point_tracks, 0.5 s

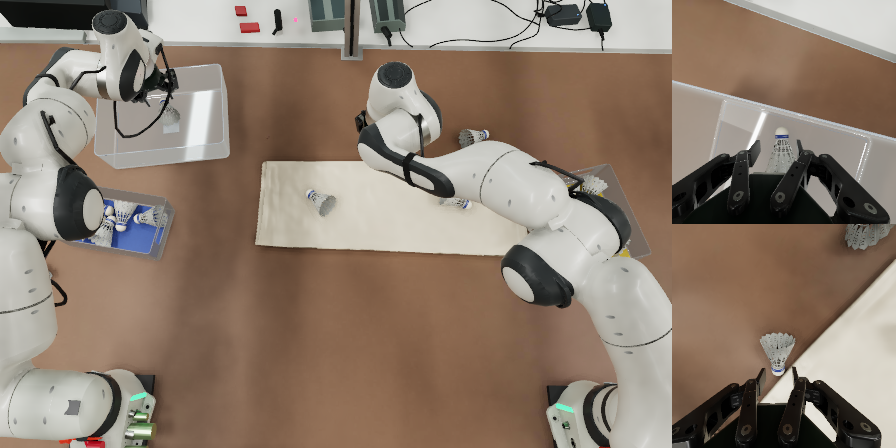R 99 -199 1333, -2 27 96, 65 74 -19, 46. L -484 -343 1385, -4 25 97, 93 -35 13, 62. Camera 1241, -1 -33 -94
0: (378.2, 128.5, 1.217)
1: (365.3, 140.0, 1.339)
2: (382.0, 157.8, 1.326)
10: (145.2, 75.8, 1.269)
11: (174.0, 94.3, 1.390)
12: (145.0, 103.8, 1.380)

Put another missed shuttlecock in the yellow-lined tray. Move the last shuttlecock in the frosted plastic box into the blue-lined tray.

0: (375.5, 132.0, 1.243)
1: (361.7, 142.7, 1.364)
2: (378.9, 160.0, 1.354)
10: (151.0, 81.0, 1.304)
11: (178.3, 97.2, 1.426)
12: (150.4, 107.5, 1.416)
